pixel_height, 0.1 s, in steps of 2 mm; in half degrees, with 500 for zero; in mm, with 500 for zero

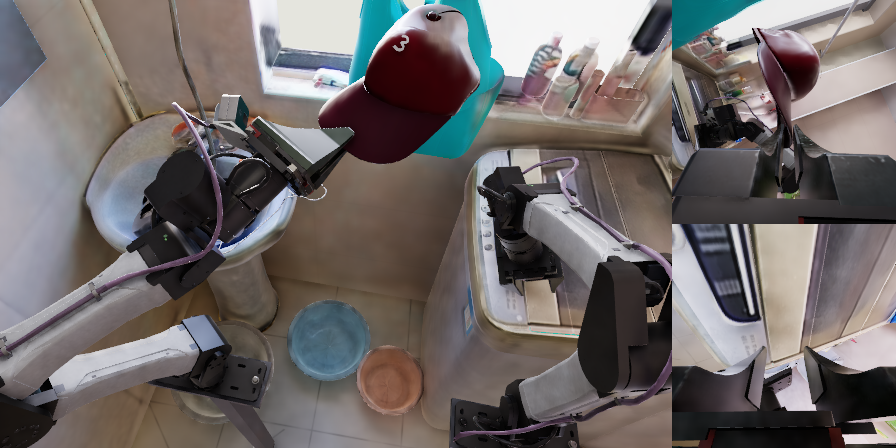R 363 706 379, 50 86 10, 86 -48 -15, 49. L 5 370 410, 70 -32 64, -12 -93 -34, 12. Camera 1288, 0 80 59, 100 0 0

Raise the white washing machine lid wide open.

R540290292494499497501 L342137459500500500488
